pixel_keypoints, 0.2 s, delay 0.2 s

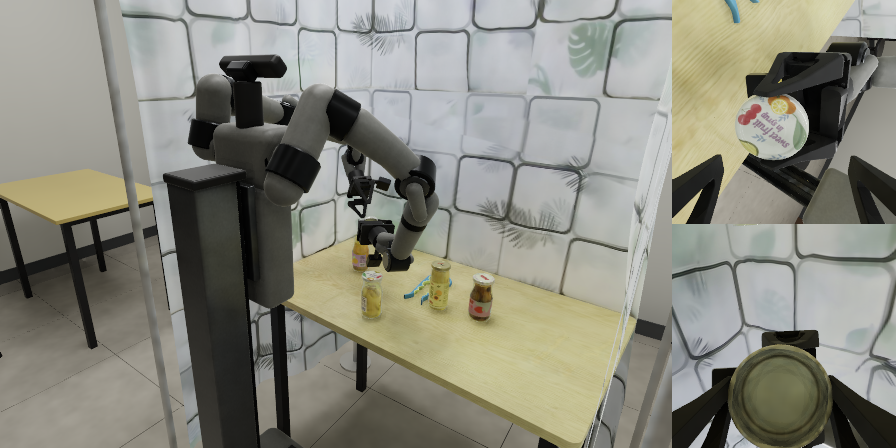R 104 -4 1382, -22 -41 88, -97 1 -23, 59. L 93 -51 1397, 20 84 -50, 16 -53 -83, 79. Camera 681, 0 -94 -34

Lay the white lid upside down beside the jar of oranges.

R538523500536511503525506512 L520426500532456497526484503
